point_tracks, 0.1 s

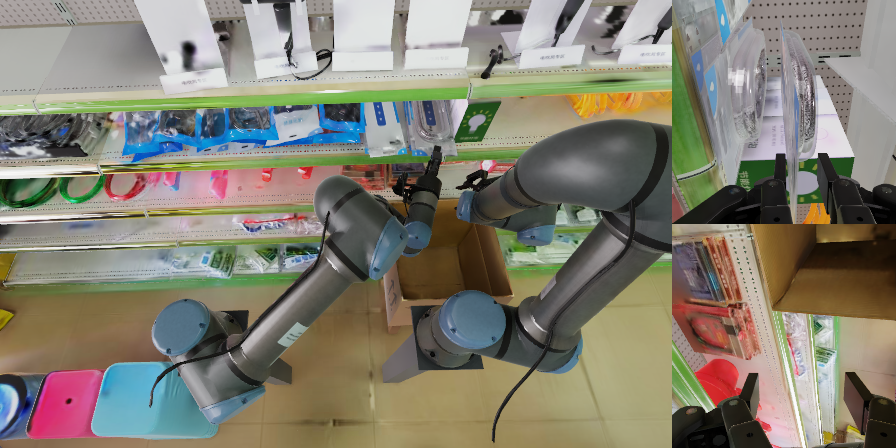R 382 -80 1083, -44 9 89, -11 98 -15, 60. L 309 -222 1079, 30 -85 43, 0 -45 -89, 24. Camera 953, -2 -46 -89
0: (491.4, 191.7, 0.976)
1: (459.7, 185.8, 1.089)
2: (458.4, 210.8, 1.077)
10: (428.8, 183.5, 1.028)
11: (437.8, 147.8, 1.060)
12: (434.1, 156.7, 1.099)

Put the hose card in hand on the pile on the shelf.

0: (491.4, 191.7, 0.976)
1: (459.7, 185.8, 1.089)
2: (458.4, 210.9, 1.077)
10: (429.8, 184.1, 1.030)
11: (437.3, 150.8, 1.073)
12: (435.7, 154.8, 1.090)
